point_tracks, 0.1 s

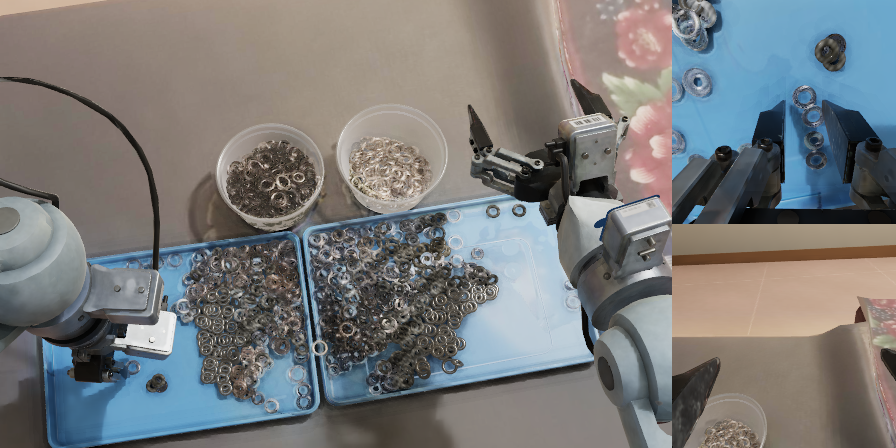R 173 -123 922, -26 -76 59, 96 -25 11, 101. L -219 144 1025, 7 39 92, -6 92 -39, 24. Camera 1023, 0 -39 -92
0: (572.4, 188.3, 0.851)
1: (458.9, 108.3, 0.915)
2: (581.0, 78.4, 0.929)
10: (91.4, 329.0, 0.915)
11: (122.9, 383.1, 1.017)
12: (129.1, 342.3, 1.034)

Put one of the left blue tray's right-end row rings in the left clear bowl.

10: (95.2, 332.6, 0.923)
11: (126.2, 386.2, 1.025)
12: (132.3, 345.9, 1.042)
